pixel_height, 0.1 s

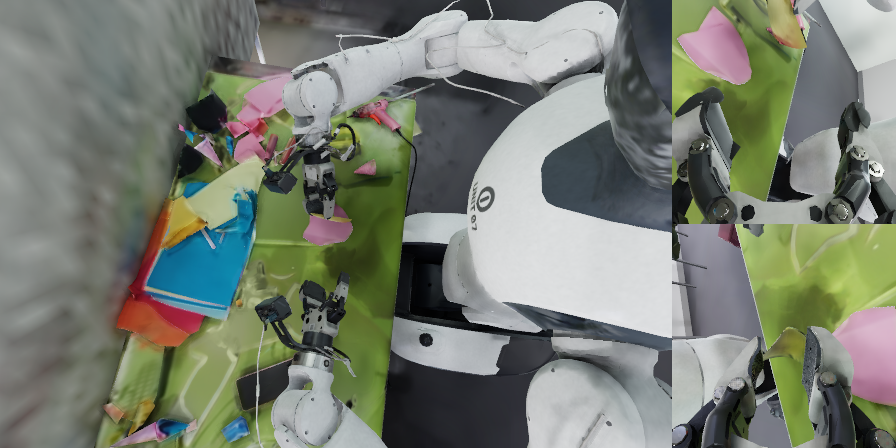R -31 718 217, 10 54 -84, -62 69 37, 32. L -17 706 72, 16 27 95, 63 -77 11, 85. Camera 869, 0 97 26, 100 0 0

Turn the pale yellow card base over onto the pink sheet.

R322214139520496499486 L329287169494496518508
